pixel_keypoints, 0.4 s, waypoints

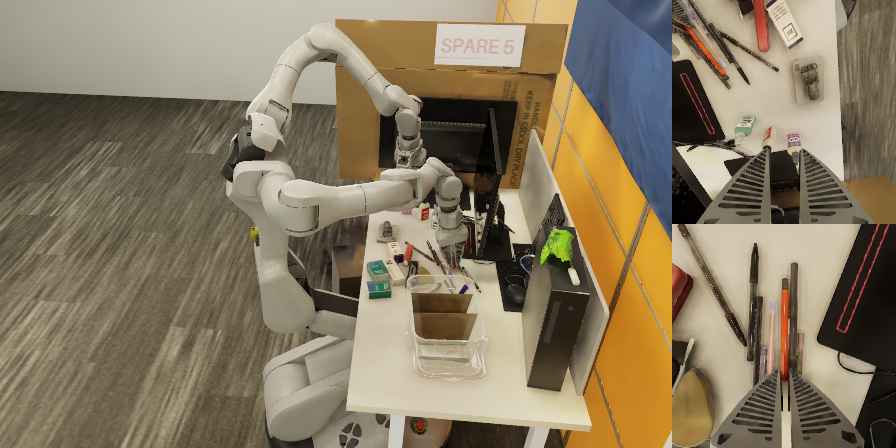R 392 136 1979, 18 79 59, 96 -27 7, 8. L 261 -142 2068, 12 59 80, -94 -19 28, 37. Base. Camera 1245, 0 -83 -56

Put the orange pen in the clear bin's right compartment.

R614516498614559498619557497 L573405500565438501583442499 B500500500
